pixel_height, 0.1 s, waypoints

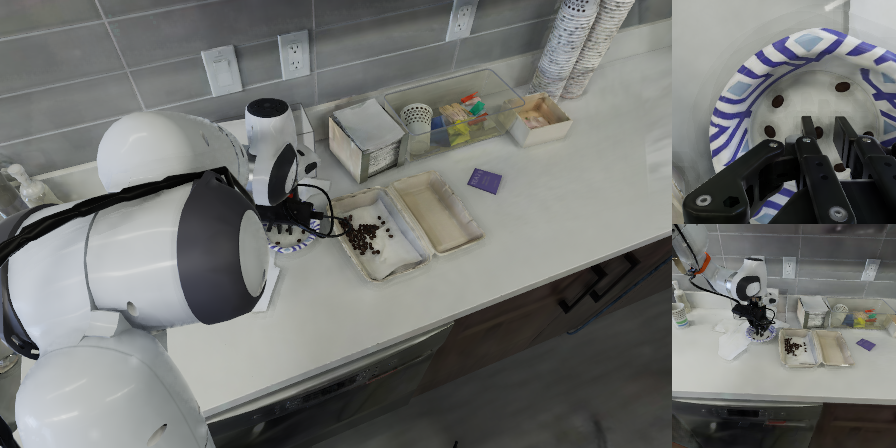R -115 801 581, 0 100 0, -99 0 10, 21. Camera 998, 0 80 60, 100 0 0

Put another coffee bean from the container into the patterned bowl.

R293218234499500499499
